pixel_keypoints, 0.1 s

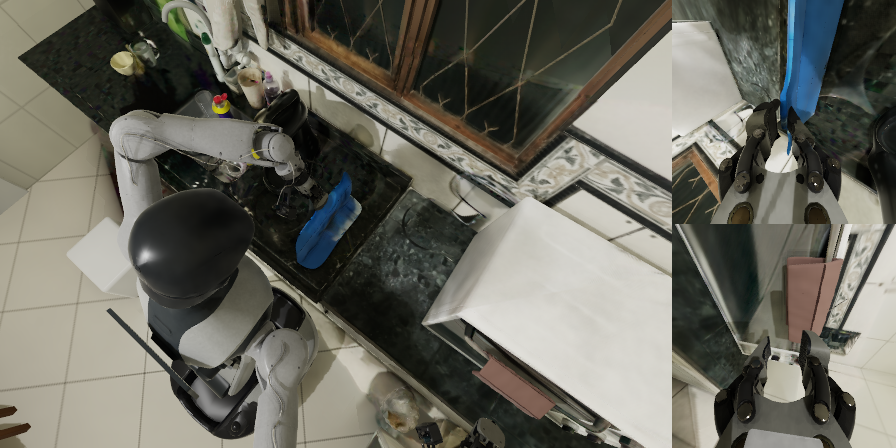R 342 456 728, 57 -64 51, 16 -52 -84, 39. L -51 -65 1021, 47 59 66, -66 -26 70, 9. Camera 1149, 0 -34 -94

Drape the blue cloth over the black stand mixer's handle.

R630871500641799504658799496 L468436499491476476495477480
